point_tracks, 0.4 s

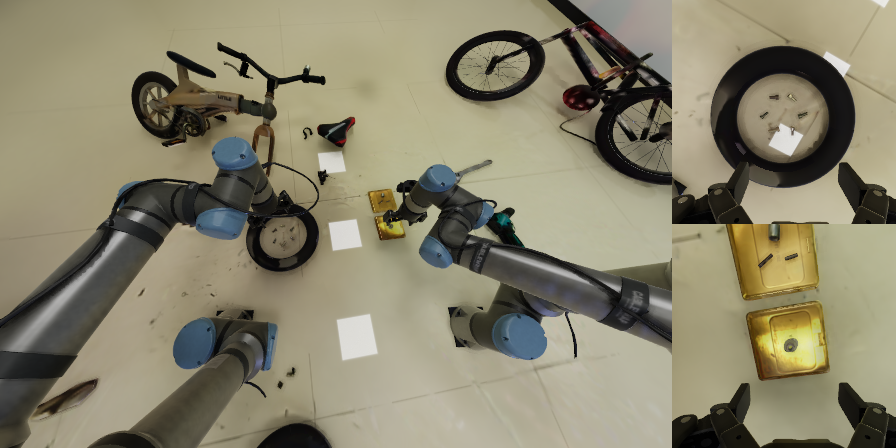R 254 -1 767, -2 37 93, 100 0 3, 87. L -208 -18 652, -3 37 93, 80 -55 24, 88. Camera 807, 3 -37 -93
0: (409.7, 211.0, 0.656)
1: (385.2, 223.9, 0.766)
2: (411.3, 223.9, 0.769)
10: (264.7, 202.2, 0.540)
11: (289.2, 210.4, 0.665)
12: (262.1, 227.3, 0.639)

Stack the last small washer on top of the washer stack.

done
